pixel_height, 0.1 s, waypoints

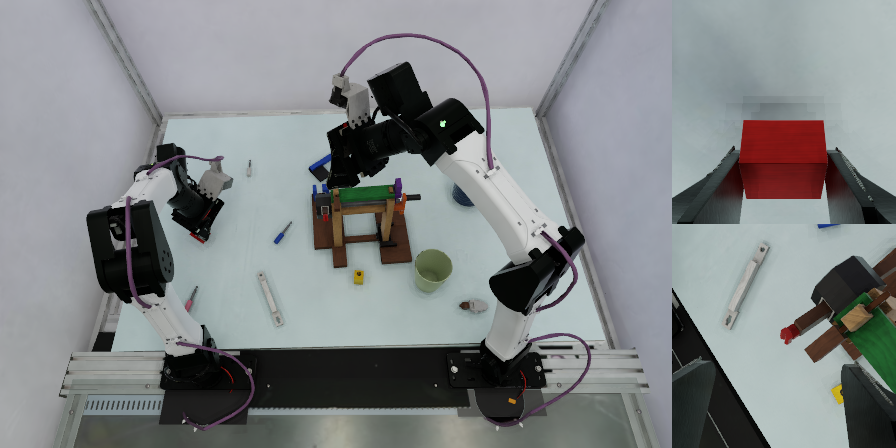R -9 641 477, -73 64 24, 56 37 74, 57. L -361 919 517, 13 97 19, 82 0 -57, 35. Camera 961, -2 87 50, 100 3 0

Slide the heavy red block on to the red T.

R341178318498495499501 L210216066523508488465
